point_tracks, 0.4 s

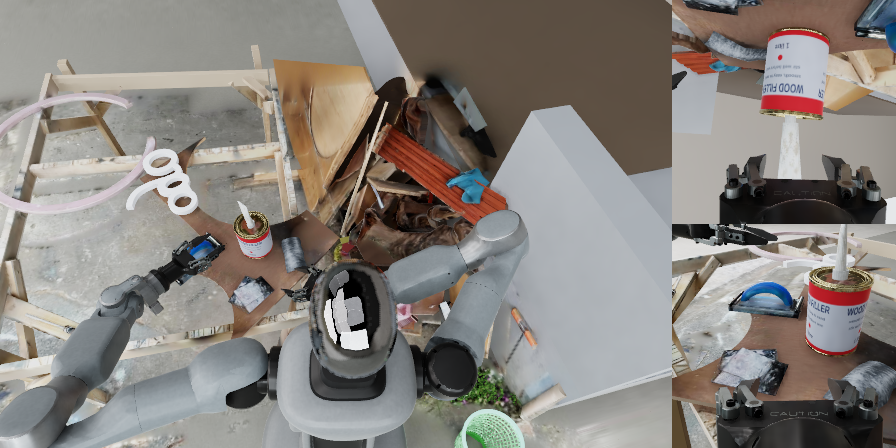R -139 166 1208, -77 -7 64, 48 -73 49, 76. L -346 50 1153, 64 -54 55, -77 -49 41, 63. Camera 1190, 2 -54 -84
0: (319.1, 286.2, 1.131)
1: (280.8, 292.4, 1.184)
2: (297.9, 266.8, 1.231)
10: (179.5, 266.5, 1.088)
11: (205.9, 234.1, 1.170)
12: (224.6, 248.8, 1.136)

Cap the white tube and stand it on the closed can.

done
